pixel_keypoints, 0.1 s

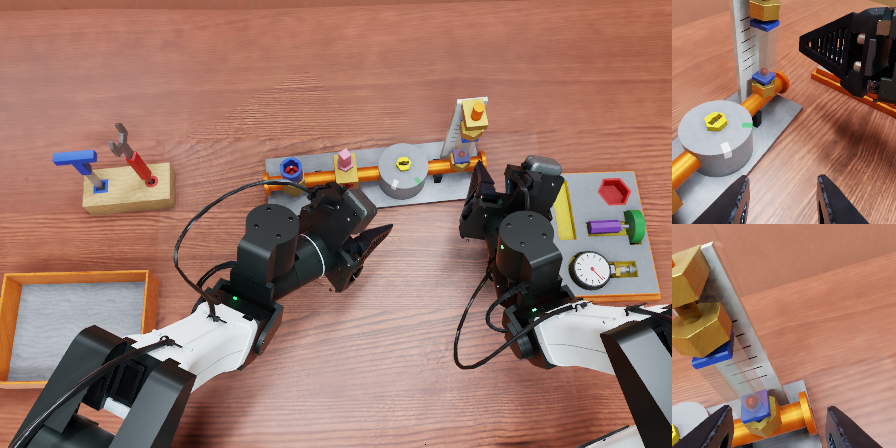R 214 -66 857, -2 -79 61, 97 14 21, 43. L 50 -2 821, 78 -39 50, 59 73 -35, 32. Camera 896, -2 -35 -94

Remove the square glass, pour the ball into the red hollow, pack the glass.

R663542516628427510669430500 L464555500551522499525475501
